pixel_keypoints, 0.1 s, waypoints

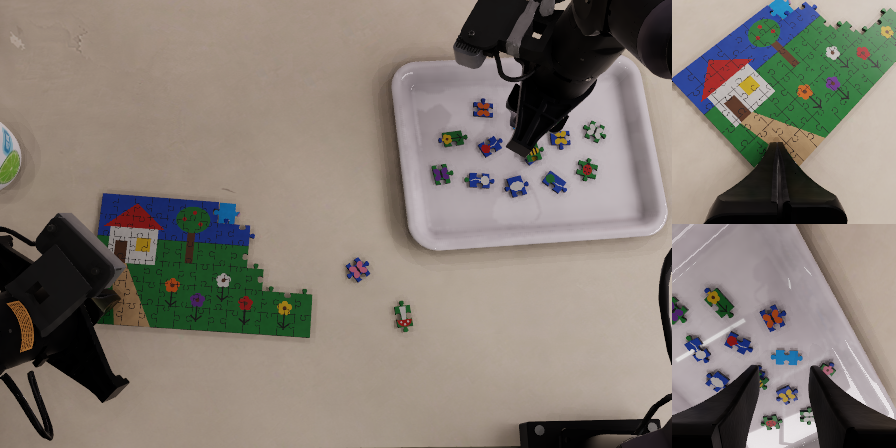R 189 -115 878, -10 26 96, 48 -83 27, 38. L -207 71 817, 33 -7 94, 66 73 -18, 0. Camera 836, 9 -27 -96

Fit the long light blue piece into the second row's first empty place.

R733247515679362513704298512 L180656504272638505257613505
